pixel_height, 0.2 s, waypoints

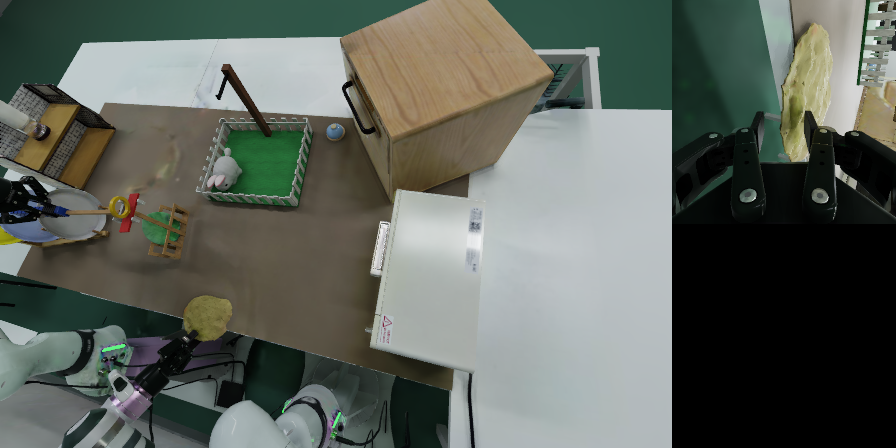R -581 805 -45, 44 50 75, 24 -87 43, 40. L -910 556 292, -2 100 0, -8 0 -100, 21. Camera 810, -17 93 34, 98 18 0

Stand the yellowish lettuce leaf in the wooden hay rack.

R198332009500498501499 L052211254500500500479
